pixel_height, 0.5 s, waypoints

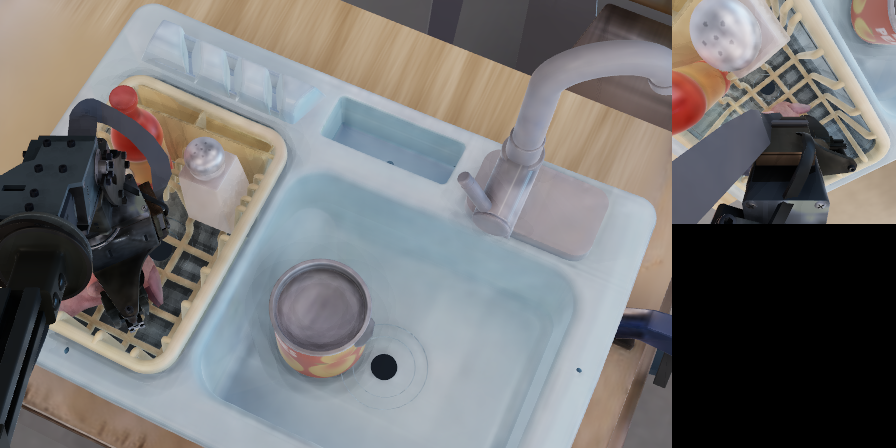R -149 683 260, -2 100 -2, 44 0 -90, 37. Camera 708, 0 92 40, 100 0 0

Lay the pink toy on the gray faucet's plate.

R095238088503500500463
